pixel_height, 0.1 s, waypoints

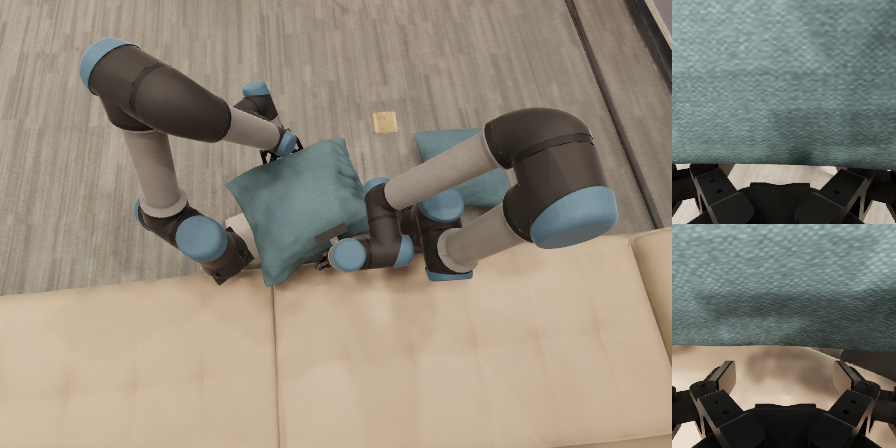R 1 1062 231, -9 97 20, 90 -1 45, 85. L -168 1131 565, 26 82 -50, -89 1 -45, 85. Camera 1534, 0 95 30, 100 0 0

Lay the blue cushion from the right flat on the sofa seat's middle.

R341269473507503504501 L294174428505503504501
